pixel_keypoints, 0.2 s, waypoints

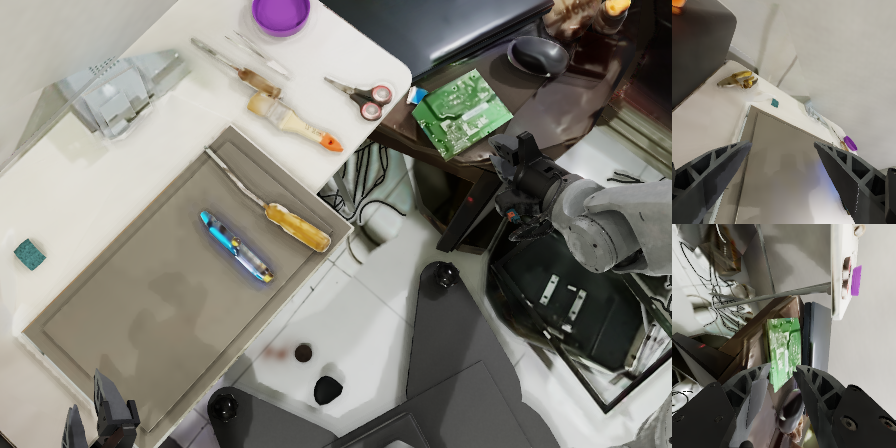R 258 -118 1049, -43 -49 76, -28 -72 -63, 32. L -305 213 807, -40 -71 58, 58 -69 -44, 74. Camera 1068, 0 -27 -96

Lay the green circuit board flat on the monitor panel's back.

R714445509665414509662373505 L273879500269727502240789499
